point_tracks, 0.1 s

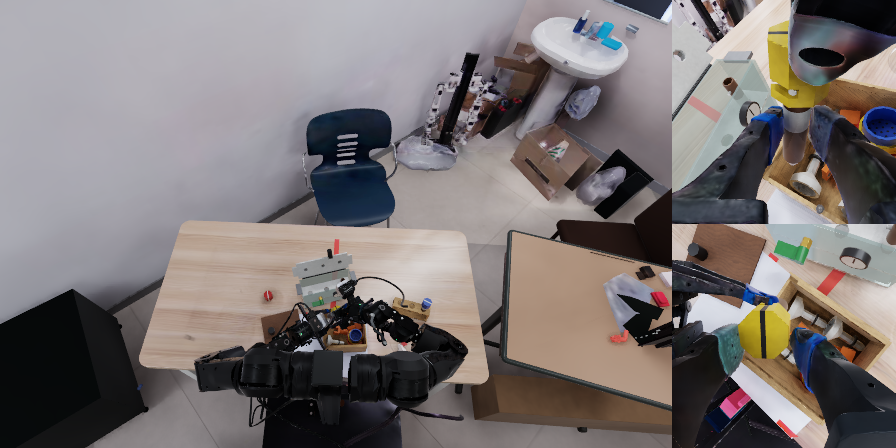R 6 274 1154, -53 17 83, 75 -36 55, 30. L -12 291 1192, 75 -34 57, 53 82 -20, 17. Camera 1321, 1 -54 -84
0: (360.5, 312.8, 1.055)
1: (331.9, 315.6, 1.140)
2: (343.8, 307.7, 1.168)
10: (302.8, 332.8, 1.124)
11: (335.4, 318.8, 1.189)
12: (329.4, 309.0, 1.196)

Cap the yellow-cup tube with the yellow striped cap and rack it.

0: (360.3, 313.0, 1.055)
1: (335.3, 313.6, 1.148)
2: (340.0, 310.4, 1.159)
10: (303.0, 332.7, 1.123)
11: (338.0, 322.8, 1.185)
12: (327.2, 305.0, 1.199)
